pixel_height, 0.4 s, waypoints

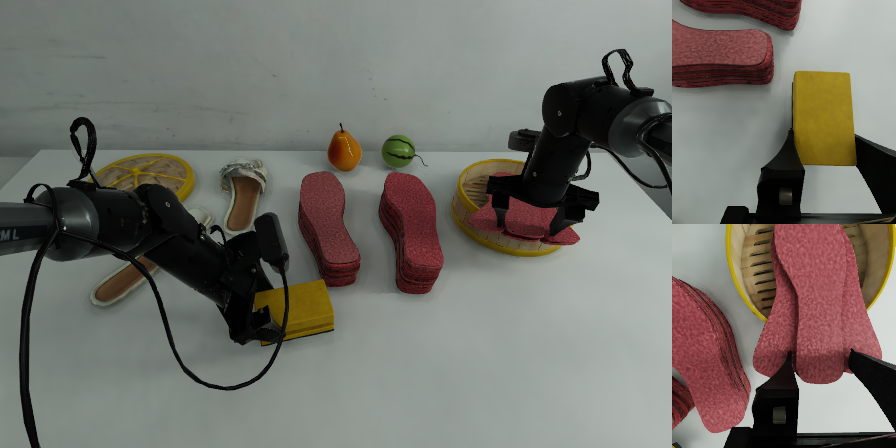R 306 415 467, 11 98 17, 94 -5 -33, 71. L -82 455 320, 47 87 11, 27 -2 -96, 61. Camera 512, 1 67 74, 100 -1 0

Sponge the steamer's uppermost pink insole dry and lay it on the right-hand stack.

R526222096501500500501 L272313057500500500488
